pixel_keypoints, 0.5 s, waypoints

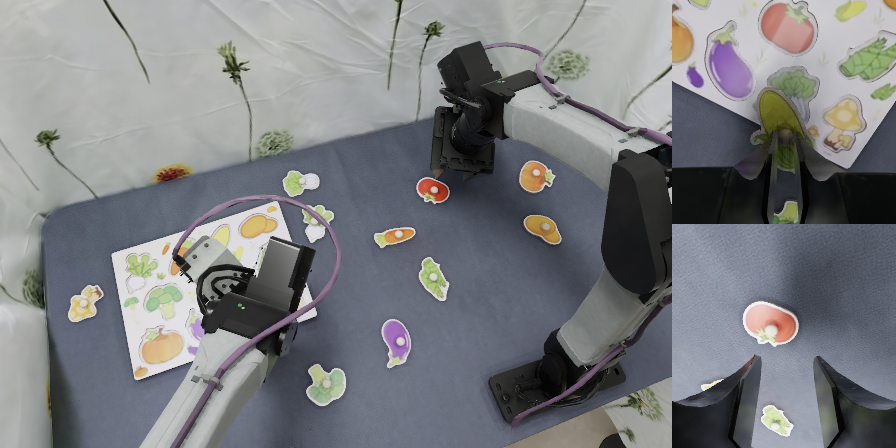R 197 -90 873, -1 10 100, 99 10 0, 44. L -129 135 761, -42 -4 91, 66 -70 28, 13. Camera 822, 0 -43 -90

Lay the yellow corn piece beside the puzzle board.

R726373529675391524713391526 L497553549504520546492521559
